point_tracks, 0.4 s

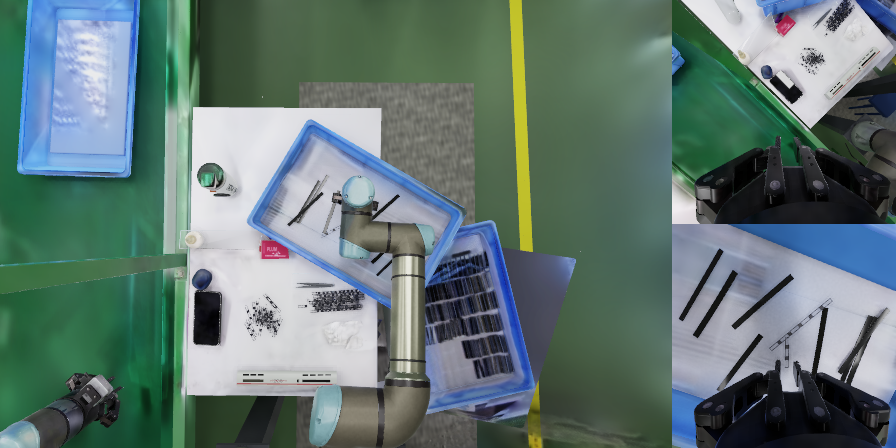R 54 -60 1269, 0 5 100, -98 -20 1, 23. L -515 375 959, -1 4 100, 69 72 -2, 23. Camera 1323, 0 -4 -100
0: (355.8, 200.3, 1.149)
1: (360.8, 205.8, 1.269)
2: (347.0, 202.9, 1.269)
10: (79.8, 408.1, 0.840)
11: (117.7, 394.1, 0.959)
12: (105.0, 380.5, 0.960)

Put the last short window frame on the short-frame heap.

0: (355.3, 200.4, 1.157)
1: (359.2, 205.5, 1.276)
2: (347.8, 203.2, 1.277)
10: (79.8, 408.1, 0.840)
11: (117.7, 394.1, 0.959)
12: (105.1, 380.5, 0.960)
